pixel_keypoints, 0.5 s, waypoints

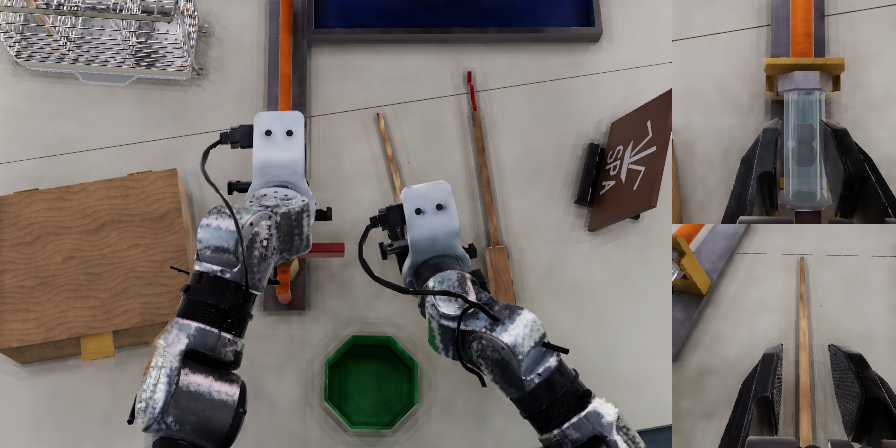R 76 -14 949, -19 -60 78, 97 -22 7, 29. L -53 -43 953, -1 -27 96, 100 -1 1, 23. Camera 930, 0 -32 -95

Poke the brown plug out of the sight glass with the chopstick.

R599586535544487532593471532 L444484500459439500440439500
